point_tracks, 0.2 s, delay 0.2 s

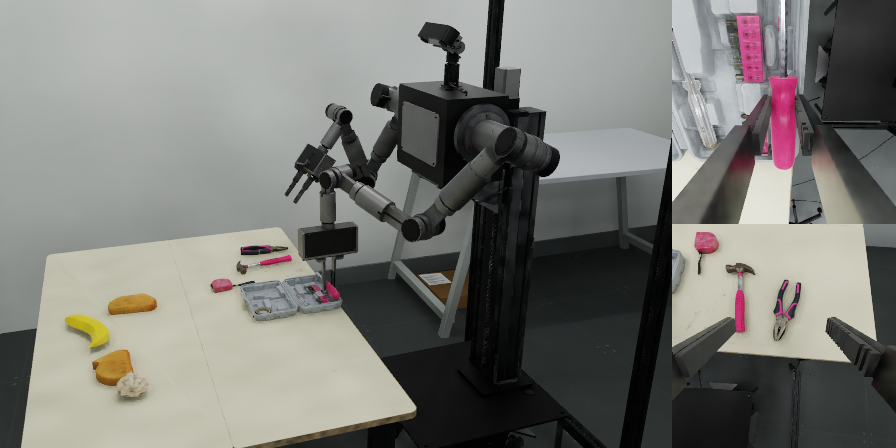R -142 -91 2263, -56 83 4, -40 -31 86, 75. L -20 171 1952, 1 94 35, 94 -13 32, 19. Camera 872, 0 -94 -34
0: (312.7, 165.2, 2.257)
1: (297.4, 200.1, 2.221)
2: (287.3, 192.0, 2.304)
10: (328.3, 245.3, 1.910)
11: (335.3, 283.8, 1.958)
12: (322.3, 285.9, 1.946)

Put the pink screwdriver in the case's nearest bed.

10: (328.4, 247.0, 1.911)
11: (332.8, 285.7, 1.958)
12: (324.0, 287.0, 1.949)
